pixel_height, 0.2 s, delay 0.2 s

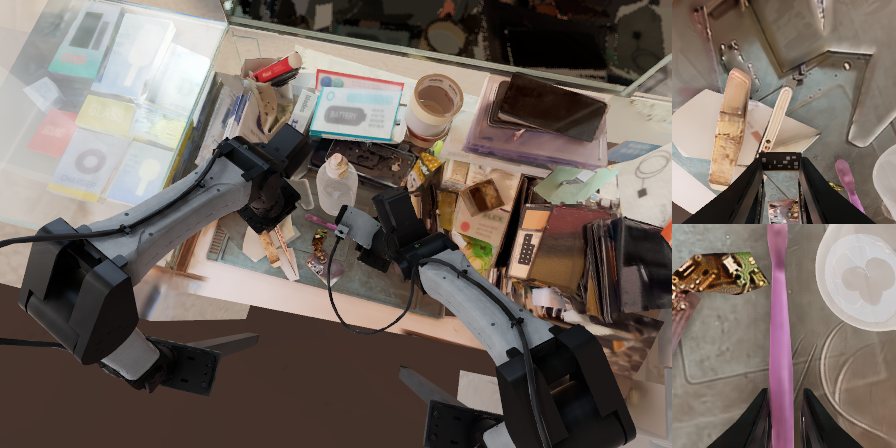R 55 751 160, -39 88 28, 42 -10 90, 21. L -120 708 194, -1 100 -1, 72 1 69, 24. Camera 776, 0 97 25, 100 0 0

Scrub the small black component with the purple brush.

R371235086500500502511 L276217068500500500494
